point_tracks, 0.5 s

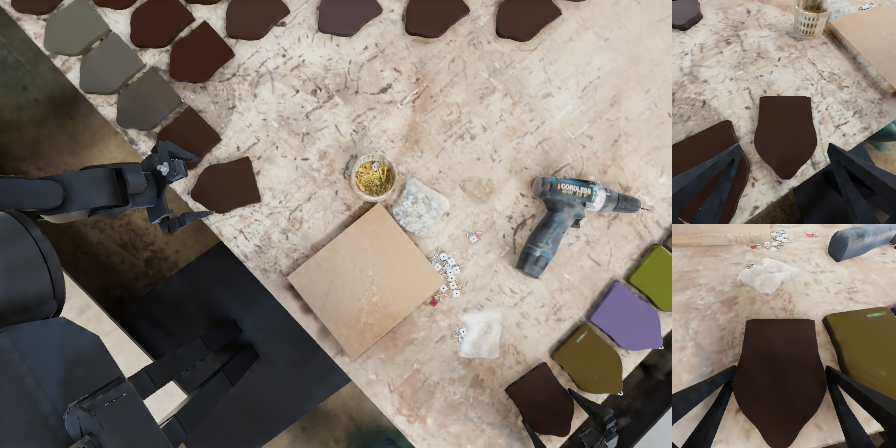R 383 333 778, -40 -56 73, 84 -54 4, 97. L -243 -67 777, 68 -12 73, 27 96 -10, 98. Camera 819, 0 -10 -100
0: (608.0, 476.5, 0.690)
1: (523.7, 429.3, 0.775)
2: (577.4, 392.3, 0.780)
10: (131.6, 190.5, 0.690)
11: (208.2, 217.9, 0.771)
12: (192.0, 154.9, 0.783)

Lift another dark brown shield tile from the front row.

0: (613.9, 480.6, 0.675)
1: (526.3, 433.5, 0.760)
2: (581.3, 394.2, 0.766)
10: (172.7, 182.4, 0.695)
11: (244.4, 210.7, 0.777)
12: (228.0, 147.5, 0.787)
